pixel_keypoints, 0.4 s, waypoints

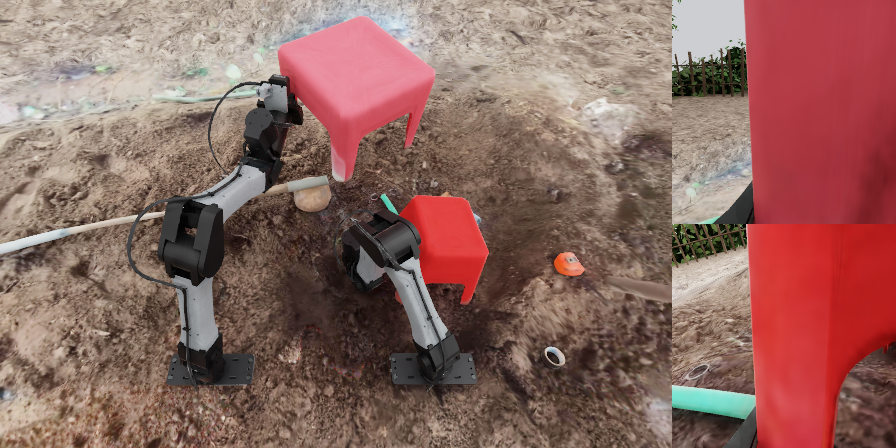R 173 5 1046, 72 -56 41, 67 71 -20, 14. L -115 -341 858, 20 -94 28, 98 18 -11, 15. Camera 1296, 0 -55 -84

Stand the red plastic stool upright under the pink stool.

R530538505550492507565515502 L441355500457293501449292499
